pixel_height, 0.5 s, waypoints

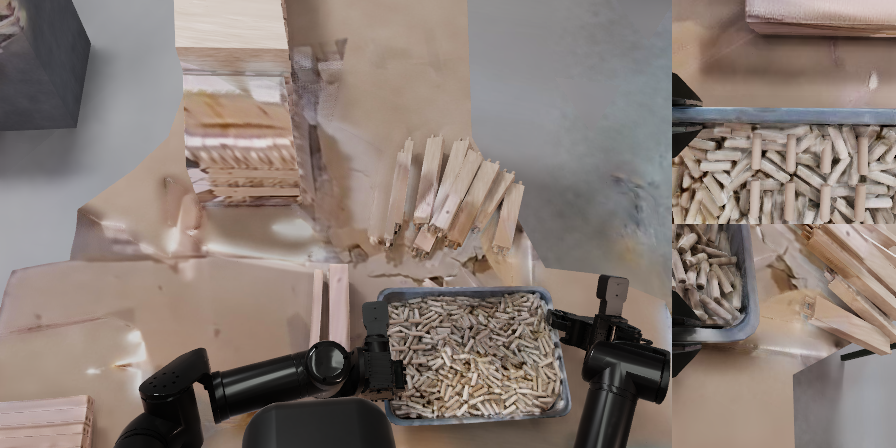R 482 1242 473, -25 75 61, 96 29 2, 11. L 115 1243 323, 16 98 8, 99 -16 4, 11. Camera 1320, 1 87 49, 100 -1 0

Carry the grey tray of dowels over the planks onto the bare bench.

R555313085502499500489 L387384081502499499489
